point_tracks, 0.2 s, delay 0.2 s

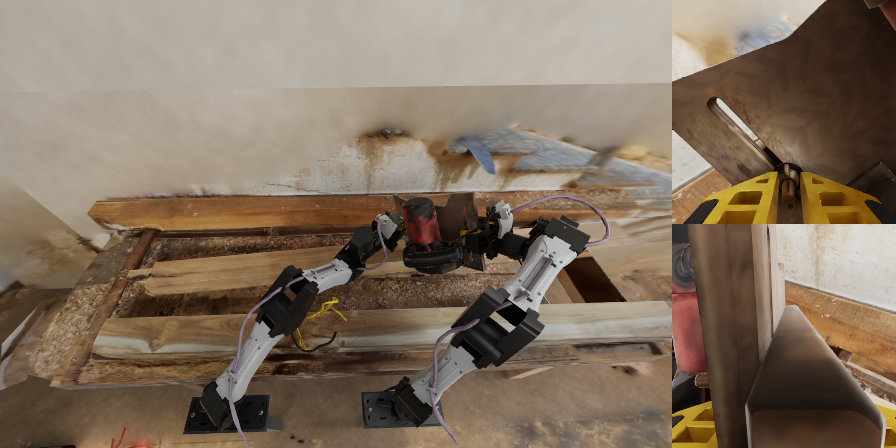R 356 19 718, -59 -30 75, 79 -41 45, 32. L 215 -6 871, 79 -54 29, 61 67 -42, 11. Camera 871, 0 -63 -78
0: (517.5, 247.5, 0.627)
1: (462.9, 235.2, 0.706)
2: (473.9, 227.0, 0.729)
10: (374.4, 242.8, 0.837)
11: (405.3, 225.3, 0.865)
12: (398.6, 219.0, 0.878)

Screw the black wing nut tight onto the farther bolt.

0: (512.5, 245.0, 0.632)
1: (461.5, 230.8, 0.714)
2: (465.5, 227.7, 0.724)
10: (373.9, 242.9, 0.838)
11: (404.0, 225.0, 0.869)
12: (399.8, 220.6, 0.876)
